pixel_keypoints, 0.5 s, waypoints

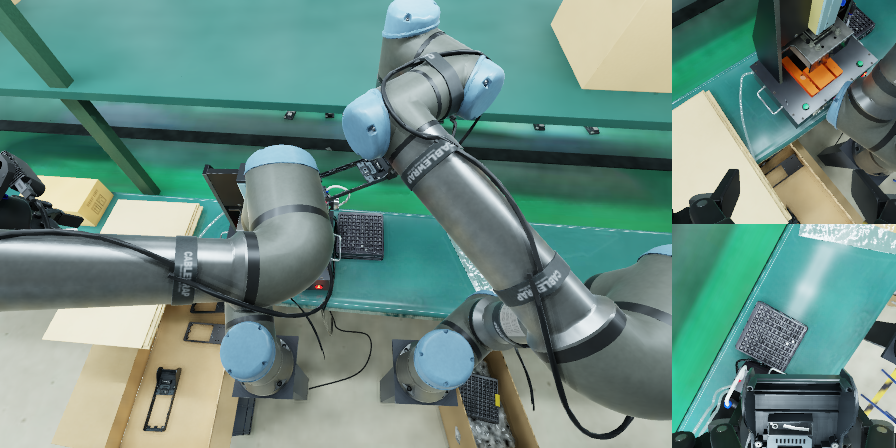R 107 -133 715, 2 52 85, 42 77 -48, 71. L -444 23 583, 29 21 93, 75 55 -36, 88. Camera 953, -2 -53 -85

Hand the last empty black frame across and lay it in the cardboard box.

R503321441501378442507408457 L261384543333463514321408529
